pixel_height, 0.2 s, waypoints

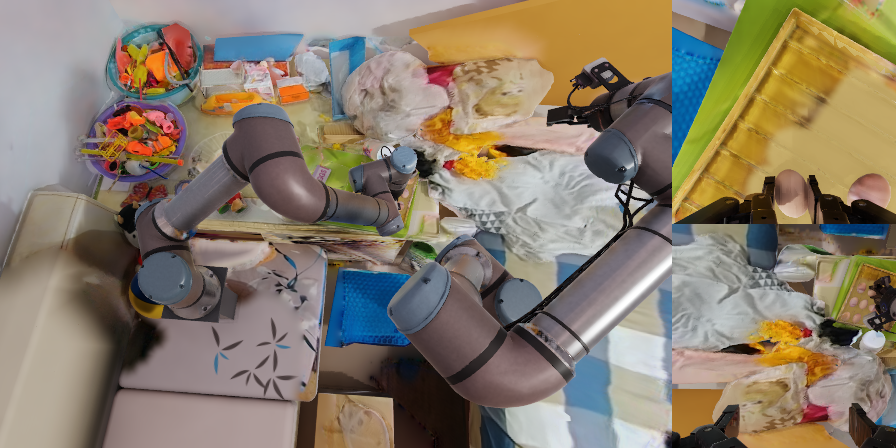R 520 697 494, -1 89 46, -100 -3 4, 88. L 199 1236 532, 0 100 1, -23 0 97, 28. Camera 1295, 1 94 34, 100 -1 0

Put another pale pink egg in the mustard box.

L388198088500500500523
